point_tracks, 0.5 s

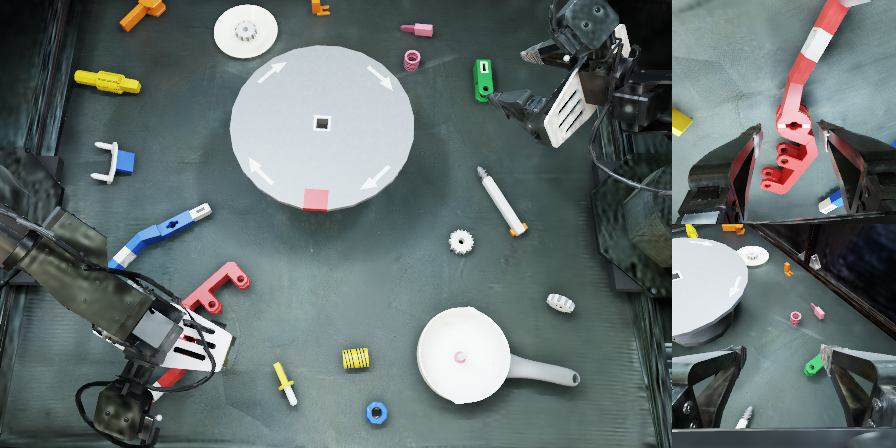R 215 -180 708, -60 -33 73, 64 -75 19, 65. L -184 146 733, 1 33 94, -96 -27 10, 52. Camera 776, 0 -33 -95
0: (604.0, 93.1, 0.621)
1: (491.6, 101.6, 0.700)
2: (532.2, 52.8, 0.716)
10: (163.0, 323.3, 0.620)
11: (164.3, 331.2, 0.737)
12: (217.2, 347.6, 0.729)

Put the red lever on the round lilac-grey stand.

0: (603.9, 93.1, 0.621)
1: (491.6, 101.5, 0.701)
2: (532.2, 52.8, 0.716)
10: (165.6, 322.9, 0.638)
11: (165.9, 330.4, 0.755)
12: (217.3, 346.0, 0.749)
